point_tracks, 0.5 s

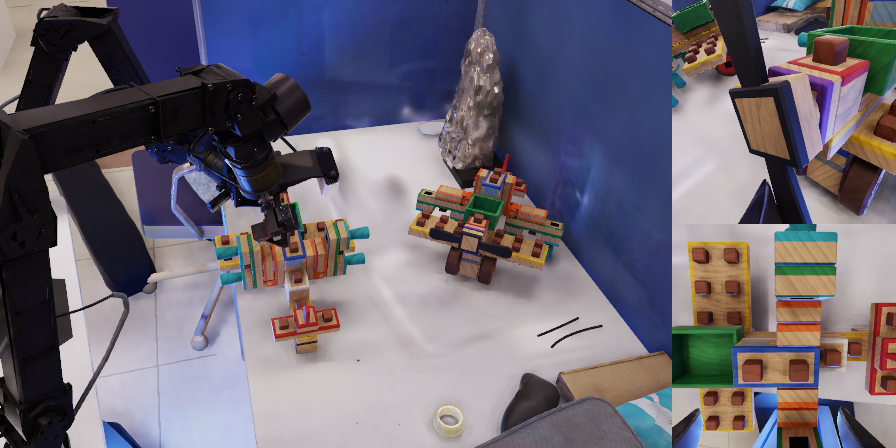R -81 -4 896, 20 59 79, 22 75 -62, 75. L -108 -35 1108, 80 53 -28, -59 60 -54, 0. Camera 740, 0 -78 -63
0: (254.2, 165.9, 0.802)
1: (274.1, 196.9, 0.925)
2: (285.4, 247.2, 0.866)
10: (224.3, 169.4, 1.142)
11: (271.4, 207.2, 1.103)
12: (278.7, 200.7, 1.113)

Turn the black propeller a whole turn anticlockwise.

0: (254.0, 165.8, 0.802)
1: (274.0, 196.6, 0.926)
2: (285.4, 247.1, 0.866)
10: (213.4, 169.8, 1.134)
11: (259.9, 207.7, 1.092)
12: (267.5, 201.2, 1.103)
